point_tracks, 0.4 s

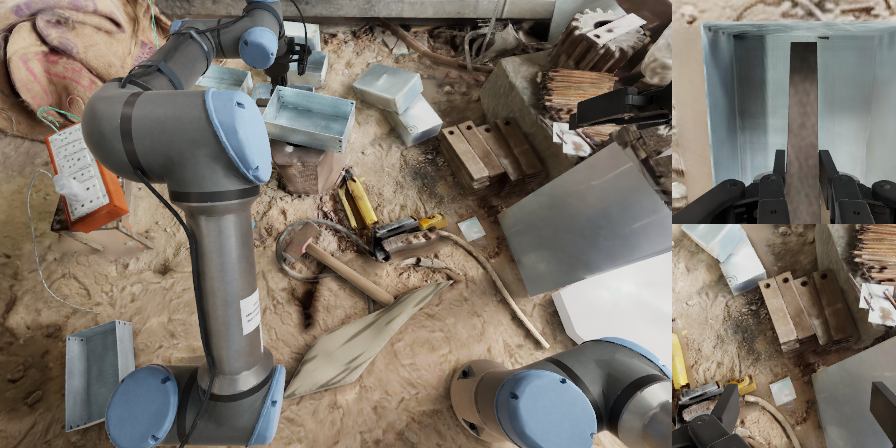R 367 -138 425, 1 -9 100, 100 0 -1, 87. L -162 -375 953, 1 43 90, -7 90 -43, 25. Camera 761, -2 -40 -92
0: (708.7, 94.9, 0.305)
1: (565.1, 122.9, 0.425)
2: (644.2, 122.8, 0.424)
10: (276.1, 67.0, 0.845)
11: (282.2, 107.1, 0.943)
12: (284.2, 96.3, 0.963)

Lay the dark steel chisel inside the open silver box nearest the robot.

10: (276.8, 72.0, 0.859)
11: (282.4, 112.8, 0.954)
12: (285.1, 98.6, 0.980)
